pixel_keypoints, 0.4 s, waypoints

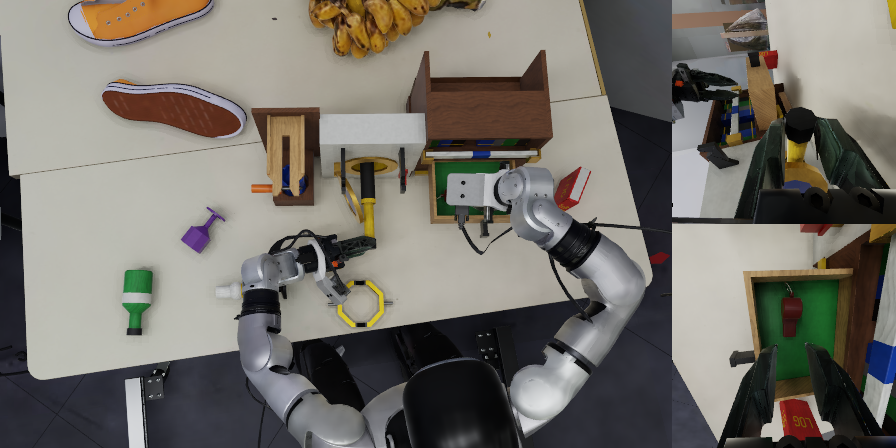R 240 -49 995, -22 3 97, 3 -100 4, 25. L 62 36 1061, 93 -22 30, -26 19 95, 24. Camera 1106, 0 -20 -98

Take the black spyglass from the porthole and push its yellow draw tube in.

R676448500639474500640440500 L473591484533569478537566492
